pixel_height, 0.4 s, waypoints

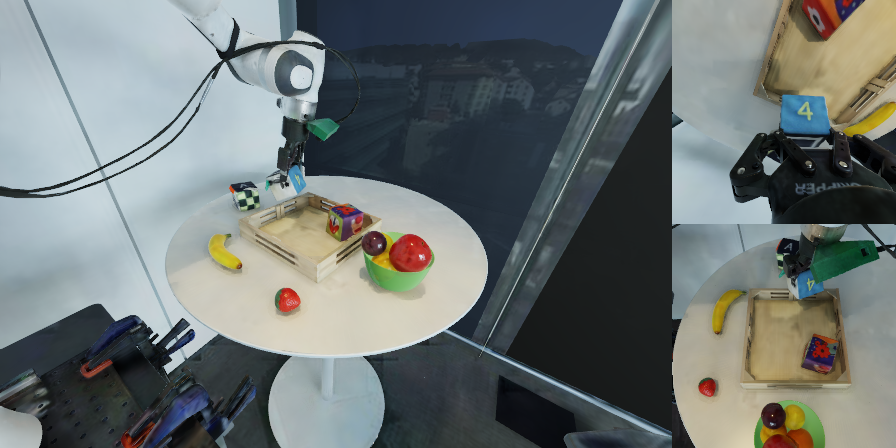R -134 251 729, -21 98 6, -23 1 -97, 68. Camera 397, 1 49 87, 100 -3 0

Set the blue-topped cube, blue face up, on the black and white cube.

R273167166494466447459
